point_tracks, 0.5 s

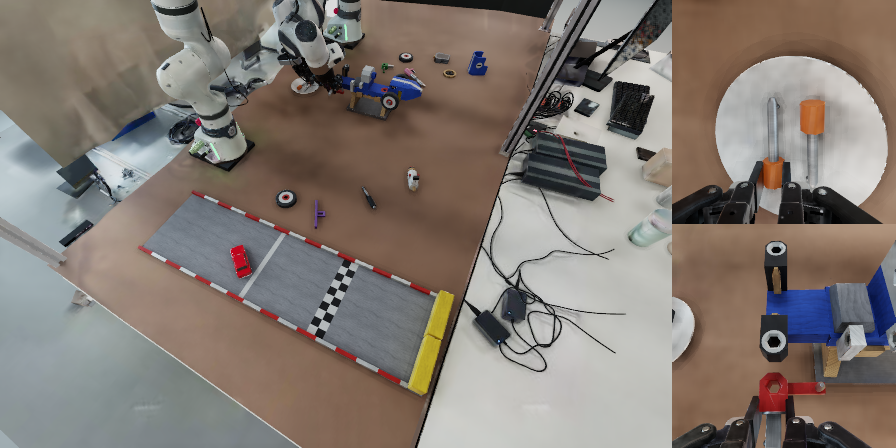R -17 -573 1291, 23 10 97, 91 33 -25, 24. L -128 -701 1486, 29 56 77, -84 -24 48, 18. Camera 869, -2 -56 -83
0: (324.5, 73.3, 1.174)
1: (327.3, 88.5, 1.296)
2: (336.7, 90.8, 1.285)
10: (300.9, 57.2, 1.393)
11: (306.9, 81.4, 1.495)
12: (313.2, 81.5, 1.477)

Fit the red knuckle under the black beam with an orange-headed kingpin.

0: (326.6, 70.7, 1.183)
1: (331.7, 86.7, 1.302)
2: (335.9, 87.8, 1.297)
10: (300.9, 57.2, 1.393)
11: (308.5, 81.4, 1.491)
12: (311.7, 81.4, 1.481)
